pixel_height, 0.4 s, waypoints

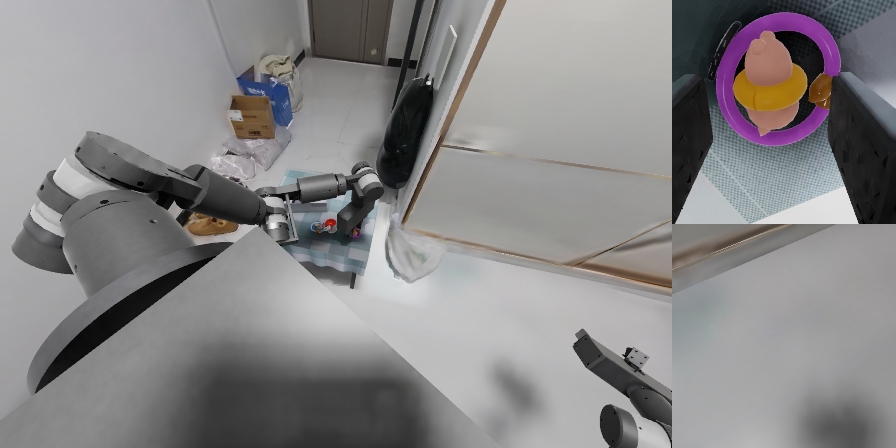R 672 652 62, 52 65 55, 72 -1 -69, 86. L 72 751 482, 0 100 -1, 68 1 74, 40. Base. Head 42 56. Camera 792, 0 83 56, 100 0 0

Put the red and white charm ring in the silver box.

R603349139 L355228051500499500498 B500500501 E499500
